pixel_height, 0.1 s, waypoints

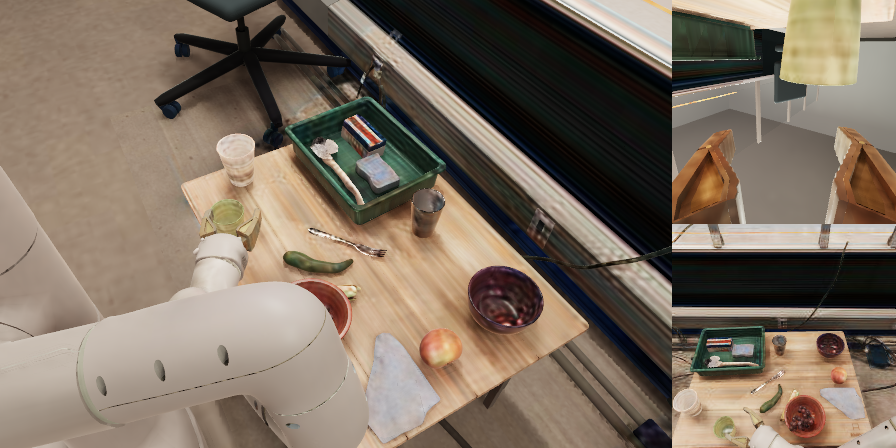R -207 788 709, 4 8 100, -100 3 4, 104. Camera 917, 0 76 65, 100 0 0

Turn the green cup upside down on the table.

R220226102498500504501
